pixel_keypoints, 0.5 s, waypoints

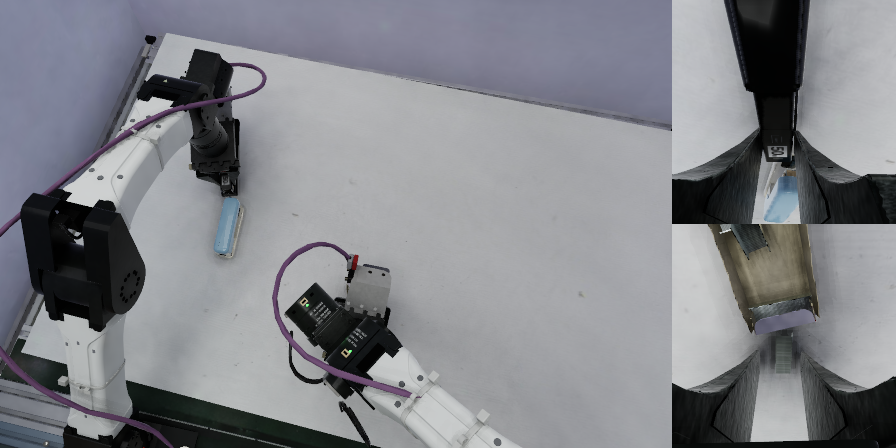R 29 204 721, 8 3 100, 98 19 -8, 34. L -208 -90 812, -1 16 99, 100 -8 2, 24. Camera 763, 0 -35 -94

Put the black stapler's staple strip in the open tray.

R514714500506678499528684501 L373398502411427502369431500
